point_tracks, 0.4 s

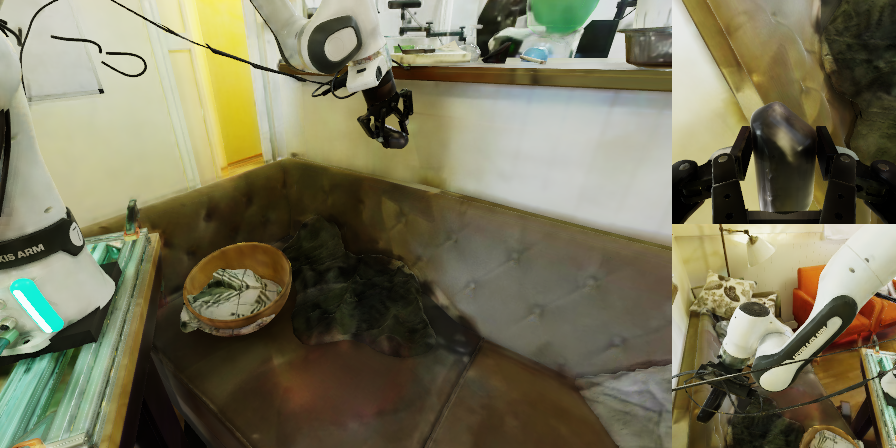R 148 -215 819, 39 68 62, -83 55 -8, 52. Camera 687, -3 -87 -49
0: (380.3, 93.6, 0.744)
1: (406.7, 130.4, 0.822)
2: (383.2, 145.7, 0.816)

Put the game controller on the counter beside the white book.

0: (361.3, 38.7, 0.756)
1: (380.1, 83.3, 0.841)
2: (371.0, 90.3, 0.834)
